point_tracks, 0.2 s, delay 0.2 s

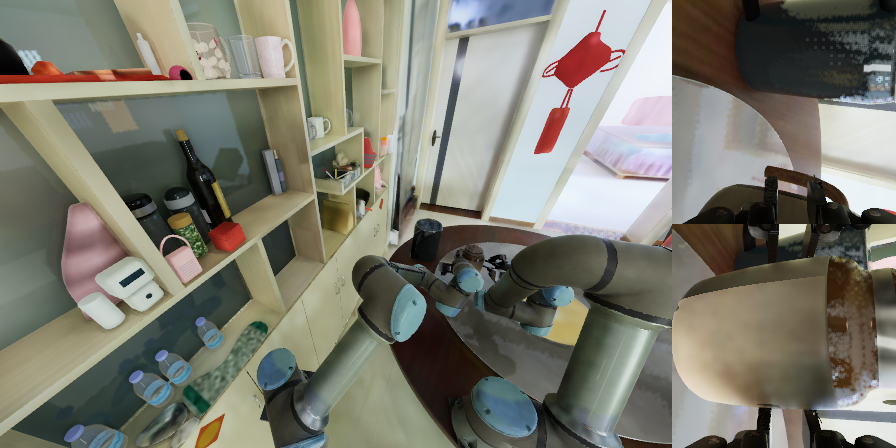R 700 183 968, -3 -14 99, 1 -99 -14, 22. L 578 175 994, 39 -8 92, 3 -99 -10, 22. Camera 915, -8 -83 -54
0: (508.7, 273.0, 0.849)
1: (486.1, 267.7, 0.971)
2: (487.2, 258.9, 0.965)
10: (461.2, 267.3, 0.884)
11: (457.4, 256.4, 0.992)
12: (456.6, 264.9, 0.996)

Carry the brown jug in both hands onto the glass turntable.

0: (512.9, 276.2, 0.853)
1: (489.6, 270.4, 0.974)
2: (490.7, 261.8, 0.968)
10: (466.9, 271.2, 0.886)
11: (463.1, 260.0, 0.993)
12: (462.2, 268.5, 0.997)
